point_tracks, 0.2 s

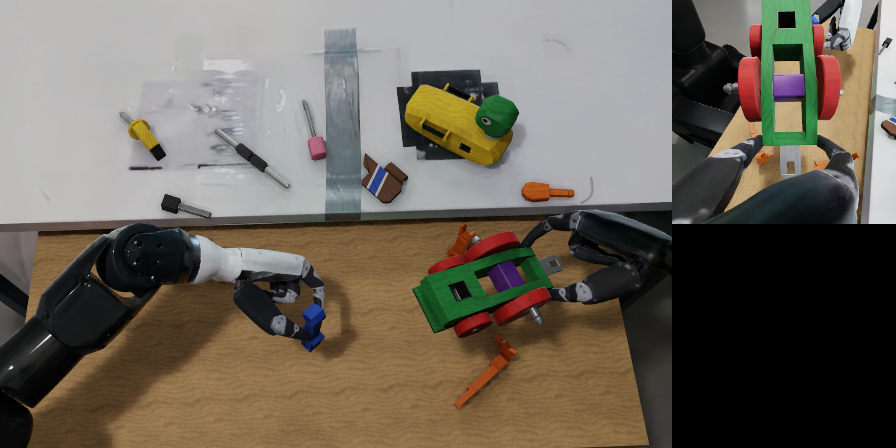R 230 56 822, -71 52 47, -38 -85 36, 52, tips 0 96 172, 1 165 187, -13 98 116, -31 103 119, -51 105 116. L -27 125 858, 67 74 -5, 64 -55 53, 11, tips 37 96 172, 37 128 181, 37 94 119, 53 96 115, 70 102 111. Camera 905, 0 -42 -91
0: (637.0, 217.7, 0.766)
1: (556.3, 302.3, 0.809)
2: (525.1, 246.4, 0.836)
3: (0.000, 0.096, 0.172)
4: (0.001, 0.165, 0.187)
5: (-0.013, 0.098, 0.116)
6: (-0.031, 0.103, 0.119)
7: (-0.051, 0.105, 0.116)
10: (245.1, 255.2, 0.865)
11: (321.9, 322.4, 0.867)
12: (304.4, 339.1, 0.850)
13: (0.037, 0.096, 0.172)
14: (0.037, 0.128, 0.181)
15: (0.037, 0.094, 0.119)
16: (0.053, 0.096, 0.115)
17: (0.070, 0.102, 0.111)

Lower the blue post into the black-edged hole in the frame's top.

0: (593.0, 212.4, 0.780)
1: (514.8, 282.8, 0.838)
2: (504.1, 267.3, 0.845)
3: (0.000, 0.095, 0.172)
4: (0.001, 0.164, 0.187)
10: (244.9, 253.5, 0.864)
11: (318.3, 324.0, 0.864)
12: (307.0, 334.7, 0.853)
14: (0.037, 0.129, 0.181)
